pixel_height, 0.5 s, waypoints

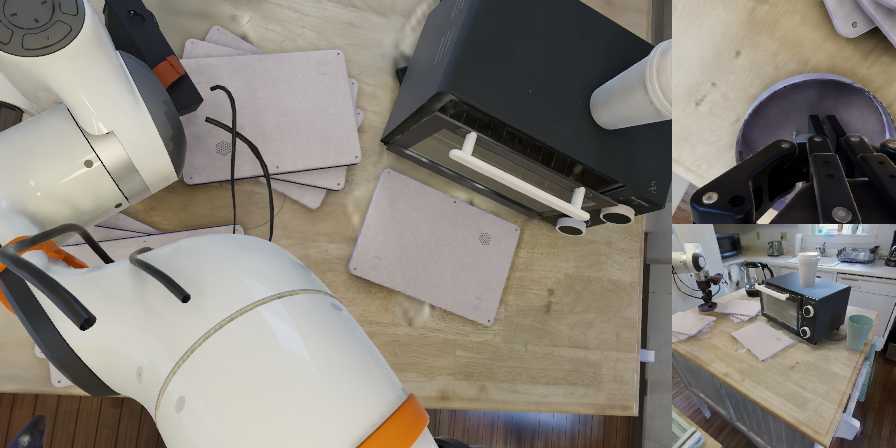R -121 718 170, -1 100 -1, 56 0 -83, 8. Camera 735, 26 96 8, 97 -26 0

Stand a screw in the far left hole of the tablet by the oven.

R111137015501500499501
